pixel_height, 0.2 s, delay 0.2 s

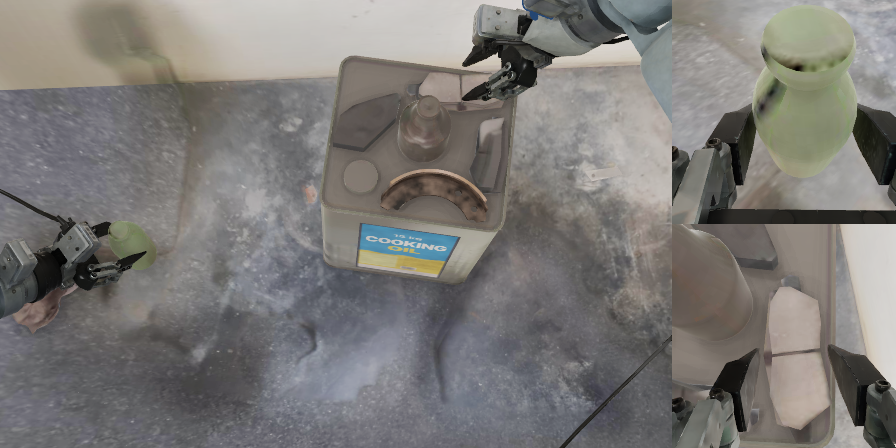R 170 1054 481, -48 87 2, 5 0 100, 47. L -316 1331 339, 61 65 46, 61 0 -79, 55. Camera 1437, 0 96 26, 100 0 0

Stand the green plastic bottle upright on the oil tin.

R495079420501511507499 L144225148500501500460
